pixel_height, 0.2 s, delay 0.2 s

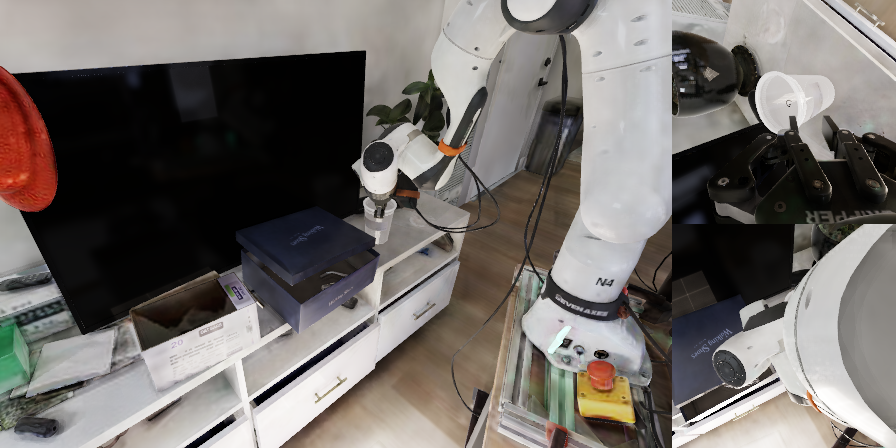R 159 531 967, 17 72 67, -14 70 -71, 32. Camera 736, 1 53 85, 100 -3 0

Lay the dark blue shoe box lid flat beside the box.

R379204198502499503501
